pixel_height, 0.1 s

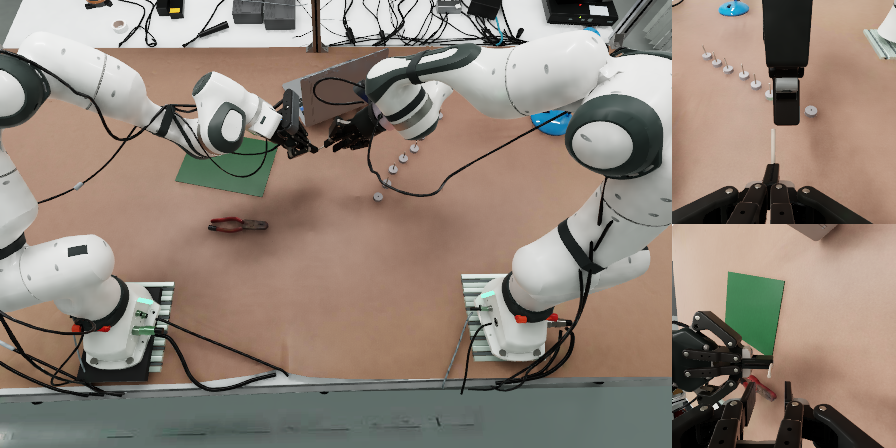R 5 881 627, -70 71 -3, 71 70 3, 31. L -49 917 638, 70 71 0, 0 0 -100, 2. Camera 1076, 2 91 40, 100 -2 0

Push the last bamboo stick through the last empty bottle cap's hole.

R330145186499503500501 L315148162500499499498
